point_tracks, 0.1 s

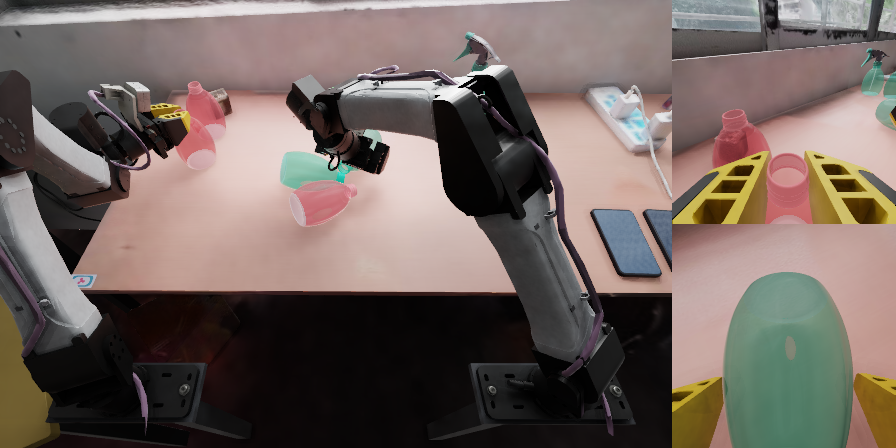R 45 -154 728, 30 -1 95, 89 36 -28, 93. L -320 -225 681, 64 -63 44, 77 52 -38, 24. Camera 545, -1 -59 -81
0: (340.6, 141.3, 0.613)
1: (333.6, 146.1, 0.743)
2: (380.4, 161.6, 0.712)
10: (126.8, 145.2, 0.629)
11: (186.7, 118.5, 0.673)
12: (174.0, 110.0, 0.690)

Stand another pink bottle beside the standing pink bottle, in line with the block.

0: (340.3, 141.2, 0.617)
1: (332.9, 146.1, 0.747)
2: (379.6, 162.1, 0.716)
10: (126.8, 145.2, 0.629)
11: (185.9, 118.0, 0.674)
12: (174.7, 110.5, 0.689)
